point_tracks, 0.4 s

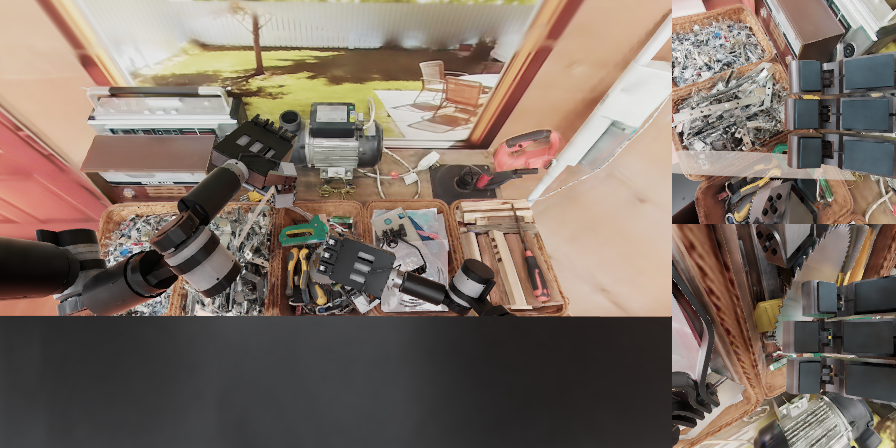R 10 108 834, 2 -2 100, 53 85 0, 0, tips -111 -74 123, -86 -79 99, -55 -88 105, -34 -107 100. L -138 -63 696, -27 66 70, -34 -75 57, 0, tips -113 77 120, -78 72 104, -55 89 106, -34 108 99. Base. Head 0 63. Camera 864, 1 -45 -89
0: (339.0, 273.4, 0.714)
1: (337.7, 262.1, 0.834)
2: (341.7, 268.6, 0.834)
3: (-0.111, -0.074, 0.123)
4: (-0.086, -0.079, 0.099)
5: (-0.055, -0.088, 0.105)
6: (-0.034, -0.107, 0.100)
10: (280.7, 149.4, 0.612)
11: (271.6, 191.7, 0.702)
12: (273.7, 198.1, 0.691)
13: (-0.113, 0.077, 0.120)
14: (-0.078, 0.072, 0.104)
15: (-0.055, 0.089, 0.106)
16: (-0.034, 0.108, 0.099)
base: (0.000, 0.000, 0.000)
head: (0.000, 1.100)

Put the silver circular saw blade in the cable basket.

0: (347.8, 272.6, 0.699)
1: (345.0, 261.2, 0.819)
2: (349.1, 267.9, 0.819)
13: (-0.113, 0.077, 0.121)
15: (-0.055, 0.089, 0.105)
